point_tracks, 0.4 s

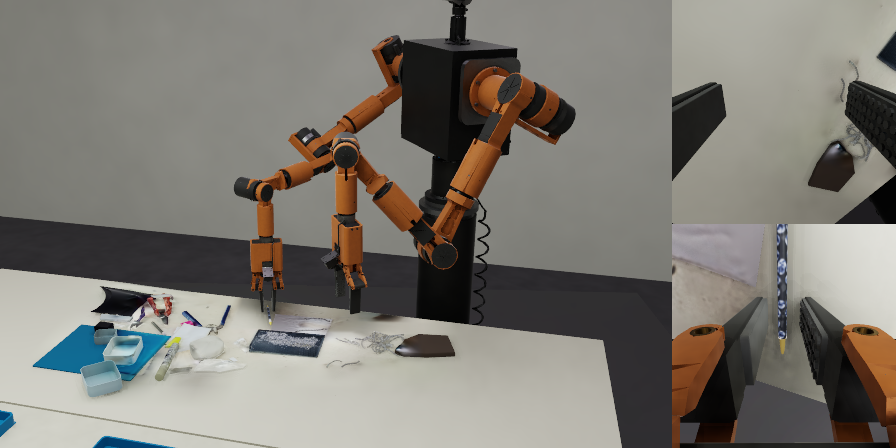R -187 224 1980, -1 94 34, -99 5 -15, 22. L 24 169 1524, 2 93 36, -36 -33 87, 72. Camera 910, 0 -94 -34
0: (266.8, 265.2, 1.940)
1: (275.6, 305.1, 1.983)
2: (260.3, 306.1, 1.977)
10: (347.0, 252.0, 1.481)
11: (339.6, 294.9, 1.565)
12: (356.0, 313.7, 1.484)

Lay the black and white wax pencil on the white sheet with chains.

0: (266.8, 267.3, 1.941)
1: (272.7, 307.1, 1.984)
2: (264.0, 307.7, 1.981)
10: (347.9, 252.4, 1.482)
11: (340.6, 295.2, 1.566)
12: (357.0, 314.0, 1.485)
